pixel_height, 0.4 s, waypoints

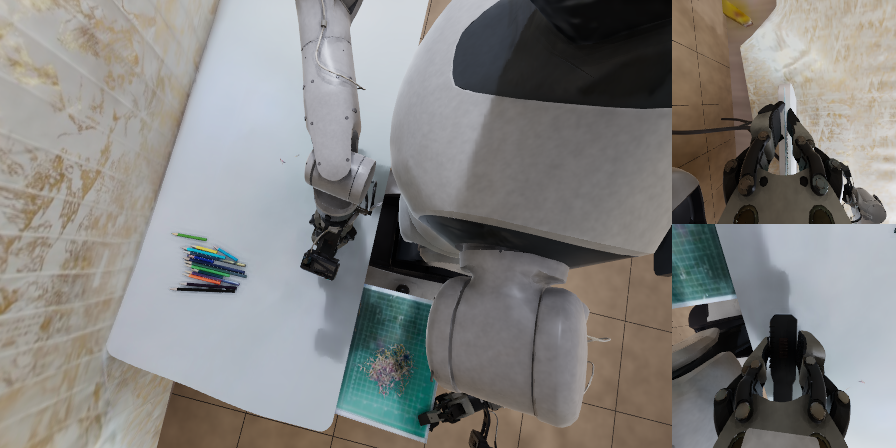R -11 746 77, -7 93 -37, -93 7 37, 36. L 204 838 -332, -91 12 -41, -14 -99 4, 2. Camera 851, 0 99 15, 100 0 0

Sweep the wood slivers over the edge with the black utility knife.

R322222096518520491464 L423419012500500500498
